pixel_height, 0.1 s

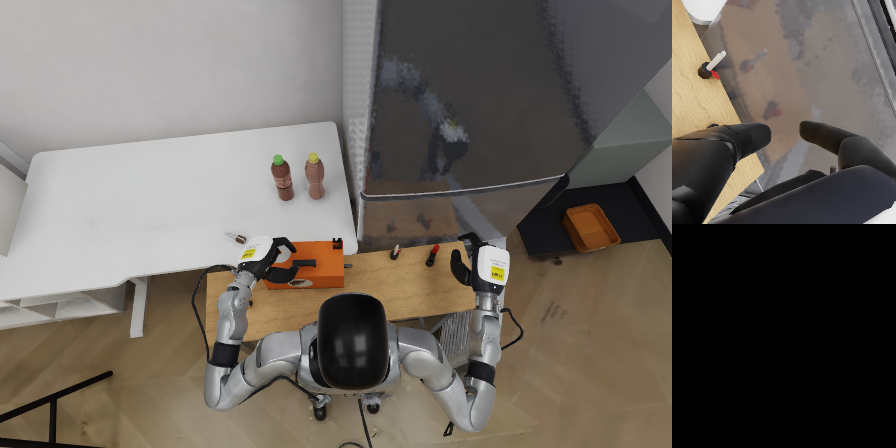R 326 900 404, -40 52 76, 33 -69 65, 25, tips -19 103 187, -19 141 195, -18 101 111, -37 101 107, -57 105 101. L -125 941 383, 75 63 19, -13 -13 98, 36, tips 10 96 192, 12 148 197, 12 102 112, 31 108 109, 50 113 101. Camera 1120, -1 89 46, 100 1 0

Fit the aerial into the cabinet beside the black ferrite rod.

R458246221500500500503i500500500m500500500r500500500 L279261175498498506508t500500500i500500500m500500500
